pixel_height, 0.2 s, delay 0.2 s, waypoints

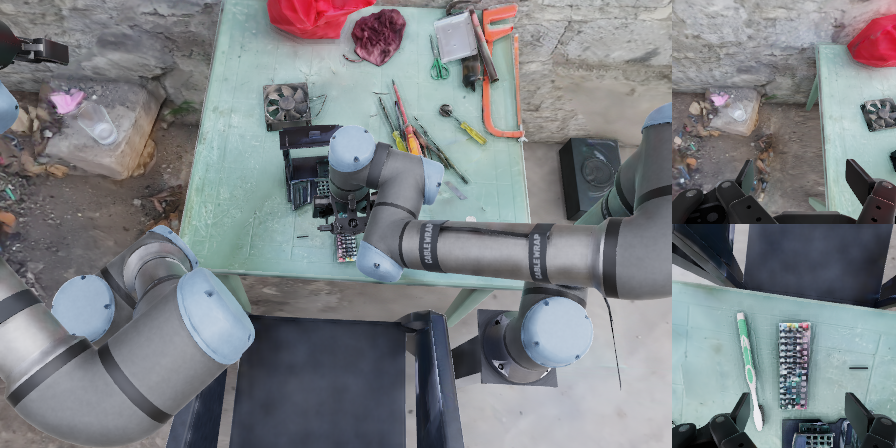R 36 997 408, 1 100 0, -100 1 -8, 87. L -490 664 560, 1 86 51, 100 1 -3, 87. Camera 1108, 1 93 37, 100 -1 0

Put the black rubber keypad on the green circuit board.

done
